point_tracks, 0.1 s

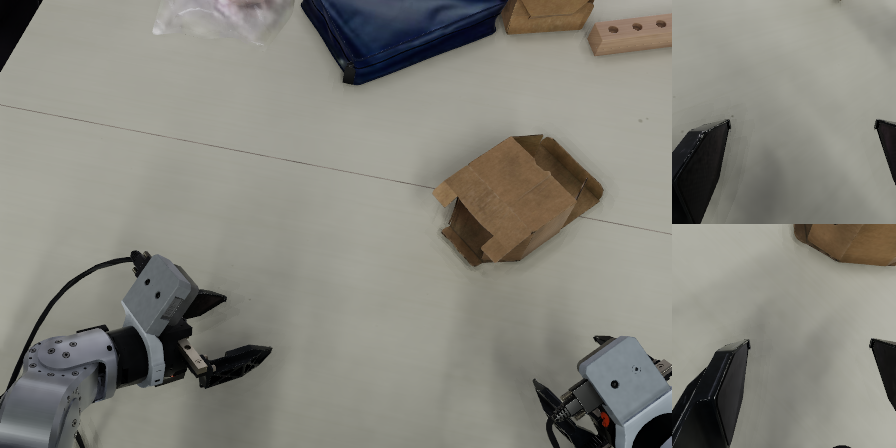R 220 132 624, -30 -34 89, 83 -56 6, 67. L -96 99 656, 76 -14 64, 61 50 -62, 80. Camera 688, 0 -45 -89
0: (667.9, 448.2, 0.516)
1: (534.8, 393.0, 0.621)
2: (609.9, 339.6, 0.626)
10: (119.0, 357.9, 0.579)
11: (265.2, 357.4, 0.625)
12: (212.3, 296.7, 0.687)

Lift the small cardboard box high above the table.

0: (610.3, 436.0, 0.523)
1: (517.9, 370.7, 0.640)
2: (587.9, 321.2, 0.622)
